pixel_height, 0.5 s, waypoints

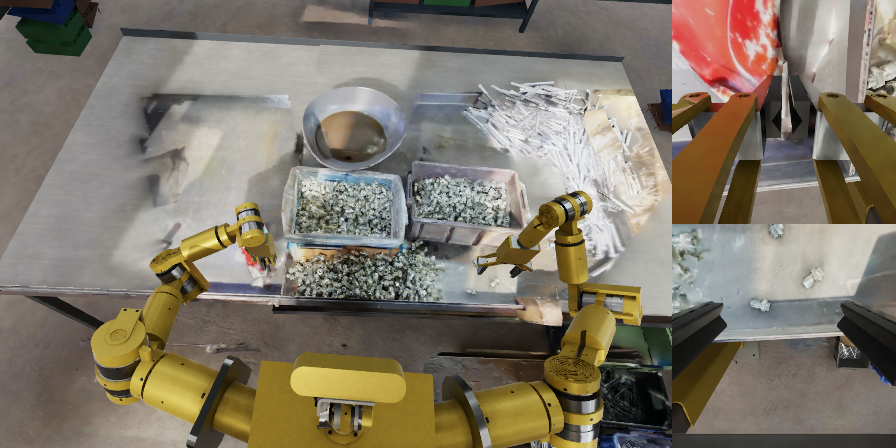R 521 1185 482, -1 100 0, 100 1 -10, 91. L -231 1284 549, 0 100 0, 99 0 -17, 6. Camera 1313, 1 87 49, 100 -1 0

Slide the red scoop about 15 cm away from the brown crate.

R495274128500500500500 L237264029500500500494
